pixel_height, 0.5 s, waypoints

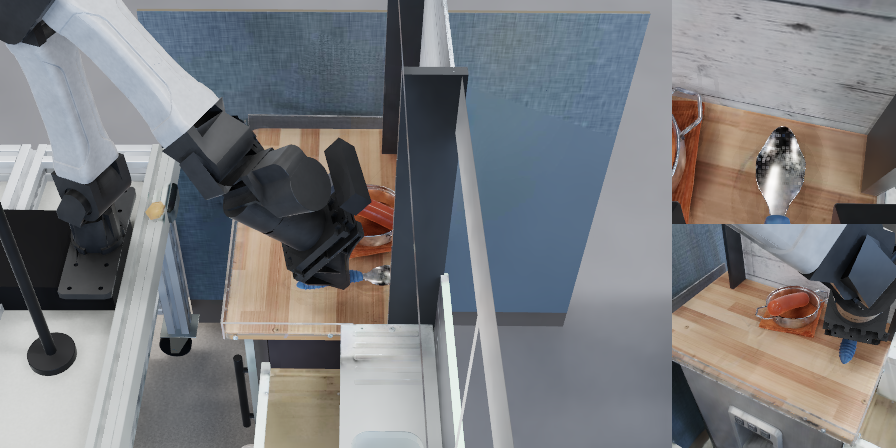R -2 839 728, 71 69 15, 19 2 -98, 18. Camera 881, 0 72 70, 100 0 0

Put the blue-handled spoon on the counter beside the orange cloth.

R341171083499516499482
